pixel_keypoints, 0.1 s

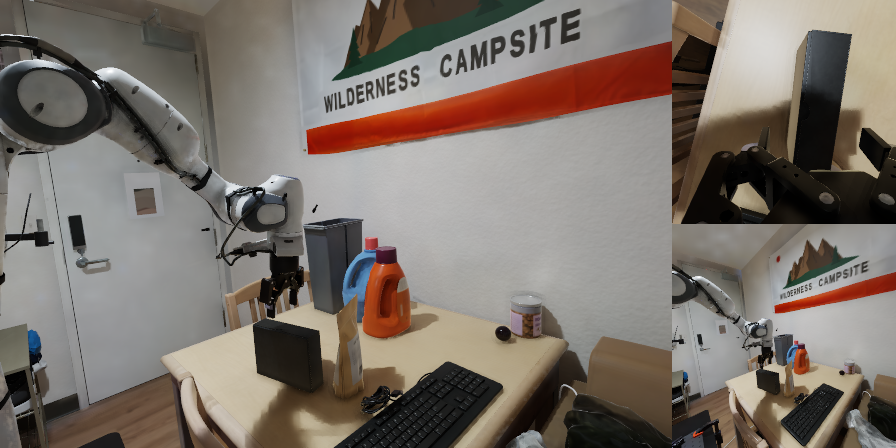R -138 224 885, -7 98 20, 48 -14 86, 87. Camera 520, -7 -99 -12

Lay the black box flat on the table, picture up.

R451582520436658523463635515
